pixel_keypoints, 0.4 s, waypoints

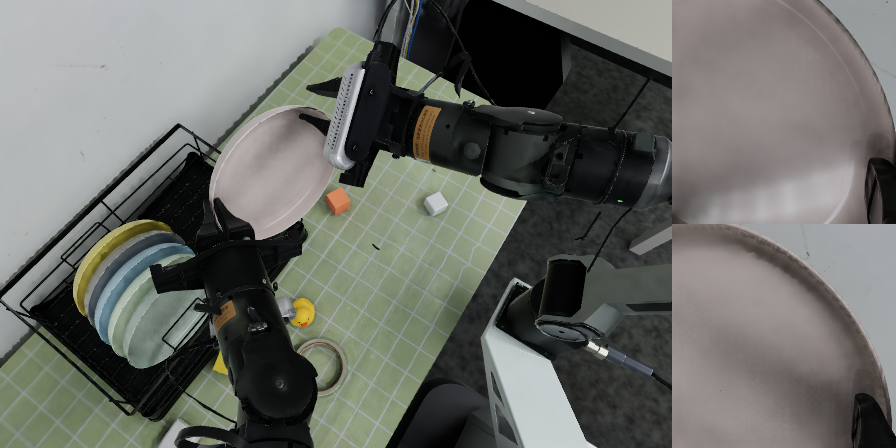R -24 -129 471, -80 -30 52, 26 -95 -15, 22. L -131 -11 466, -40 -68 62, -91 23 -34, 3. Camera 773, 2 -41 -91

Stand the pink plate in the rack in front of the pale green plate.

R616361471505389494525274480 L408617491369486491387480488
